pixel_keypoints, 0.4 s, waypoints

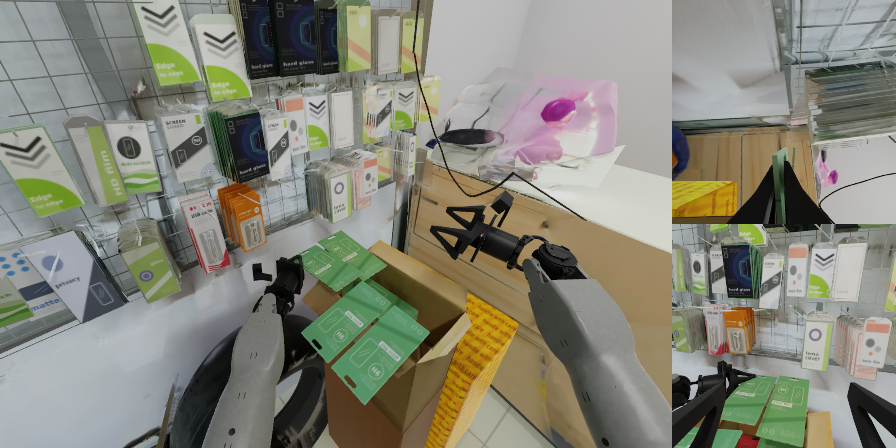R 237 -8 661, -80 -42 43, 59 -45 67, 89. L -110 103 886, 20 -48 85, 5 -86 -50, 6. Base. Camera 1737, -2 -84 -54

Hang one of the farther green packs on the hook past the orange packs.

R663531498599510504616480497 L446593501460550504460556499 B500500499
